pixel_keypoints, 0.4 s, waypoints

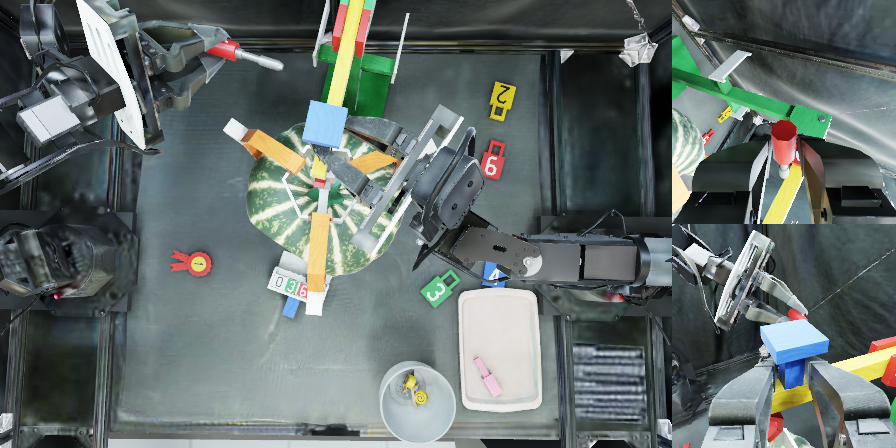R -12 -89 424, -84 -55 3, 55 -84 2, 17. L -124 -182 455, 67 -58 47, 16 -50 -85, 18. Camera 853, 0 -9 -100

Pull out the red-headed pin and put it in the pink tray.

R588464548480387548496349544 L269509544380424563374432533
